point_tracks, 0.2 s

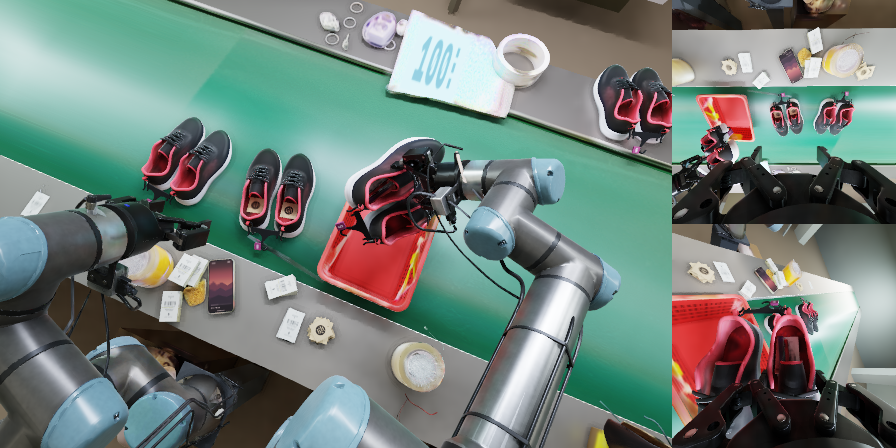R 146 -99 820, -64 -10 76, -41 -79 -45, 74. L -262 -15 633, 20 -17 96, -92 -37 13, 88. Camera 1025, 0 -31 -95
0: (446.8, 180.7, 0.728)
1: (407.2, 197.2, 0.841)
2: (393.5, 161.8, 0.799)
10: (134.9, 227.7, 0.517)
11: (159.2, 204.1, 0.640)
12: (212.6, 227.0, 0.626)

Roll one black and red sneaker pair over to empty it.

0: (446.7, 180.3, 0.727)
1: (404.3, 189.5, 0.831)
2: (396.3, 168.9, 0.806)
